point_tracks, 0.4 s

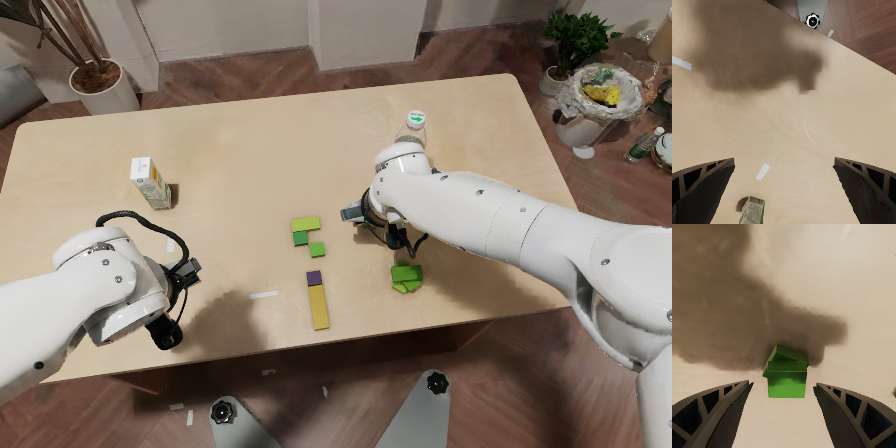R 72 -23 847, -9 15 98, -96 23 -13, 43. L -272 107 668, -20 20 96, -82 50 -28, 70. Camera 772, 1 -48 -88
0: (384.9, 199.4, 0.729)
1: (387.7, 208.5, 0.851)
2: (356.9, 215.9, 0.843)
10: (143.1, 288.3, 0.553)
11: (132.9, 308.7, 0.655)
12: (187.0, 277.3, 0.680)

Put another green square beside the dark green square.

0: (383.5, 202.5, 0.735)
1: (386.7, 211.2, 0.857)
2: (355.6, 218.6, 0.848)
10: (143.2, 288.0, 0.553)
11: (133.0, 308.4, 0.655)
12: (187.2, 277.1, 0.680)
